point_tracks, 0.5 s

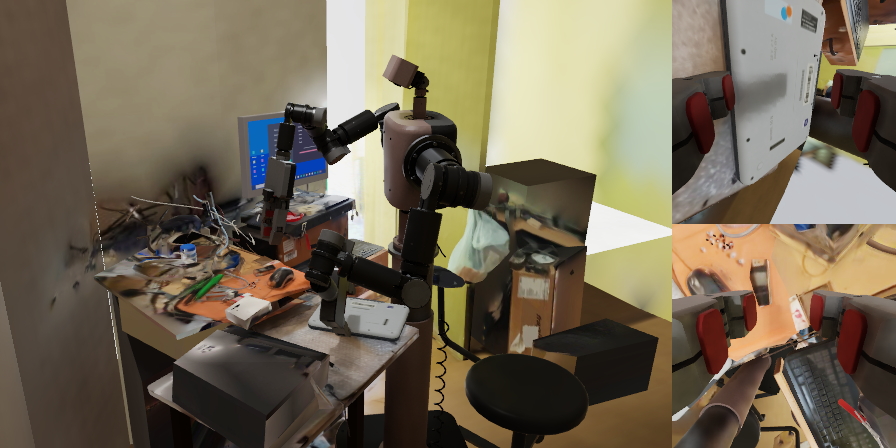R -215 49 1979, -17 97 19, -43 -25 87, 63. L 34 260 1785, 19 33 93, 15 -94 30, 106. Camera 919, 0 -94 -34
0: (276.0, 203.4, 1.956)
1: (274.9, 242.4, 1.944)
2: (266.4, 235.7, 2.015)
10: (340.0, 303.6, 1.674)
11: (350.4, 291.1, 1.804)
12: (344.3, 333.0, 1.766)

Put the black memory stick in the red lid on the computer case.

0: (275.2, 210.4, 1.944)
1: (273.5, 249.7, 1.931)
2: (264.0, 242.4, 2.001)
10: (340.8, 301.6, 1.683)
11: (351.0, 289.0, 1.813)
12: (345.0, 330.8, 1.776)
